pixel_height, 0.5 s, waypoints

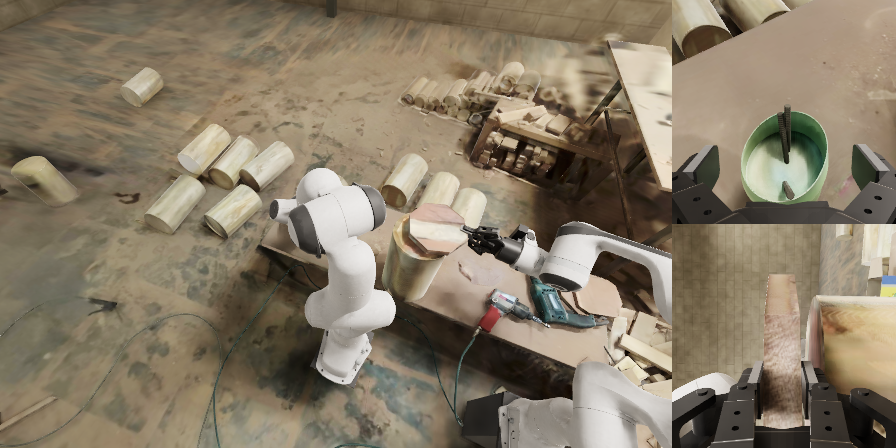R 399 792 521, -86 -1 50, 0 100 2, 23. L -22 1044 749, 62 70 35, 49 -1 -87, 85. Camera 1181, -1 82 58, 100 1 0

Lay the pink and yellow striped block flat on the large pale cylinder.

R464237373497501501478 L334221137500500500499
